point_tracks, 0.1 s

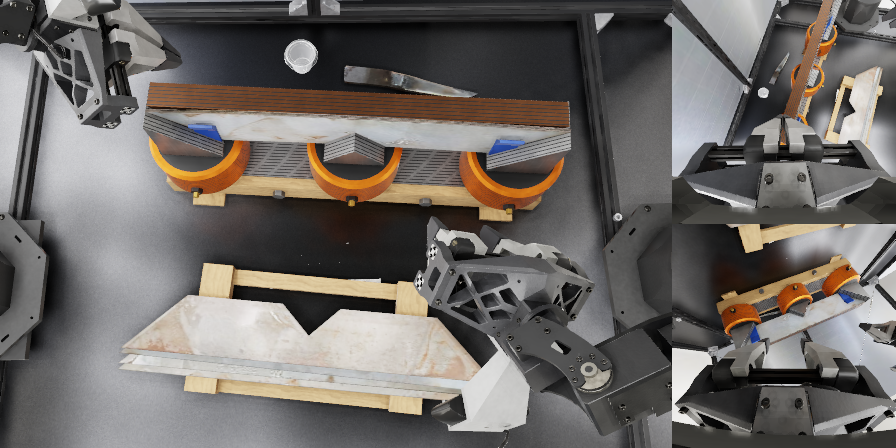R 123 10 583, -26 -50 83, -92 -14 -37, 55. L -168 -169 610, 62 -4 78, 28 94 -18, 0. Camera 805, -1 -26 -97
0: (526.8, 310.1, 0.484)
1: (493.5, 239.1, 0.597)
2: (429.0, 228.8, 0.569)
10: (53.9, 32.3, 0.516)
11: (172.7, 66.4, 0.608)
12: (168.2, 48.8, 0.612)

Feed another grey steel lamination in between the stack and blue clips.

0: (496.4, 320.8, 0.489)
1: (465.7, 251.4, 0.604)
2: (397.8, 253.5, 0.580)
10: (53.9, 32.3, 0.516)
11: (172.7, 66.5, 0.608)
12: (168.1, 48.9, 0.612)
